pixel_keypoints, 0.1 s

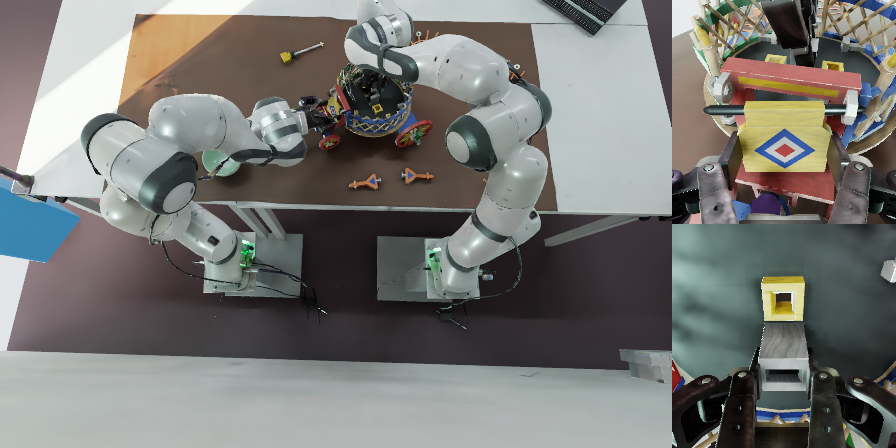R 128 -433 1169, 9 48 88, 93 -36 11, 33. L -9 -379 1142, 74 -40 54, 57 79 -21, 66. Camera 1142, 0 -25 -97

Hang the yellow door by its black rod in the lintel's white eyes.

R538264501534312502540309499 L471346496504342500496326493
